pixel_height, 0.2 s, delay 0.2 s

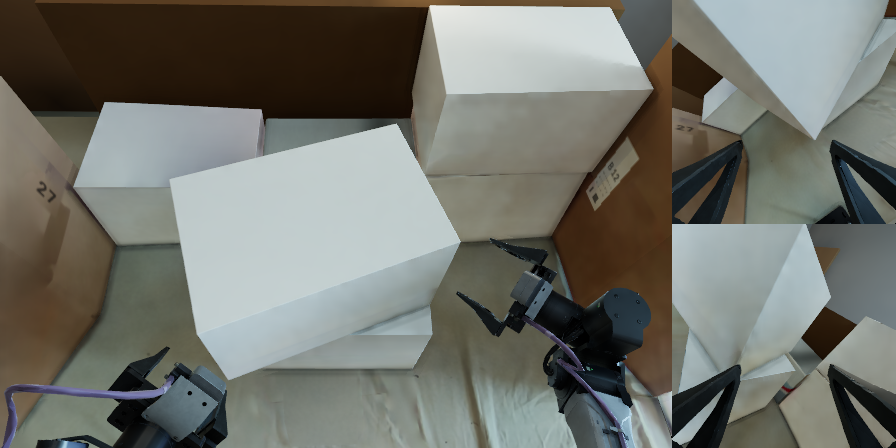R 232 628 302, -81 0 58, 50 -51 70, 90. L -181 616 138, 22 52 82, 76 43 -48, 90. Camera 941, 1 85 52, 100 -2 0

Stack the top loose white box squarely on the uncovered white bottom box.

R463276325527471494500 L205375334526498508500
